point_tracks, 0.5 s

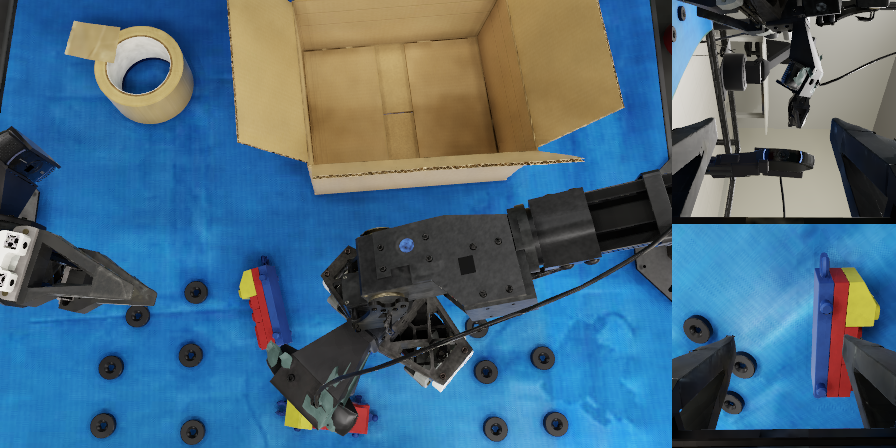R 67 117 578, 15 42 90, -71 -58 39, 56. L -185 58 481, 98 19 -2, 2 -23 -97, 56. Camera 681, 2 -21 -98
0: (392.5, 301.5, 0.471)
1: (427.2, 358.7, 0.563)
2: (372.8, 311.0, 0.593)
10: (-3.9, 262.8, 0.484)
11: (110.9, 284.2, 0.444)
12: (141.4, 293.7, 0.518)

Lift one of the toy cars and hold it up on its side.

0: (367.3, 288.0, 0.491)
1: (406.4, 343.4, 0.584)
2: (354.2, 298.7, 0.614)
10: (-5.5, 262.8, 0.483)
11: (108.7, 285.6, 0.443)
12: (139.9, 294.2, 0.517)
